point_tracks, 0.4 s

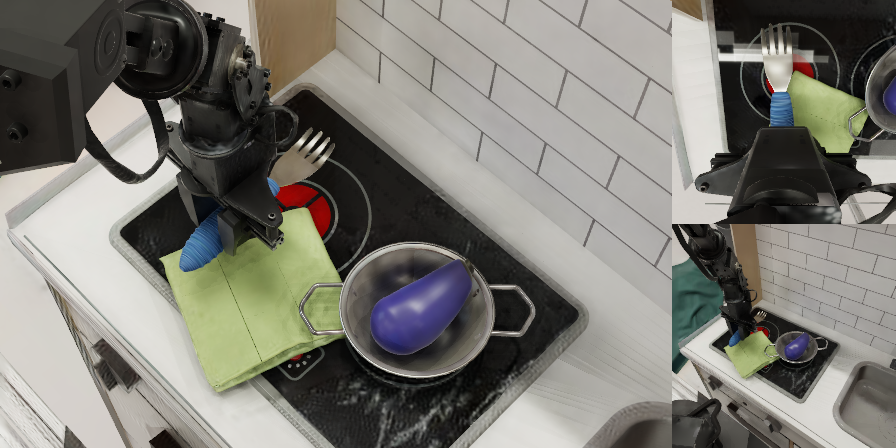R -70 -2 701, -1 52 85, 71 60 -36, 24. Camera 649, 0 -51 -86
0: (208.4, 104.6, 0.598)
1: (202.6, 200.5, 0.708)
2: (249.0, 241.5, 0.693)

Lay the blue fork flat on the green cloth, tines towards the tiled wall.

0: (202.3, 168.8, 0.581)
1: (210.2, 266.8, 0.688)
2: (231.8, 286.9, 0.680)
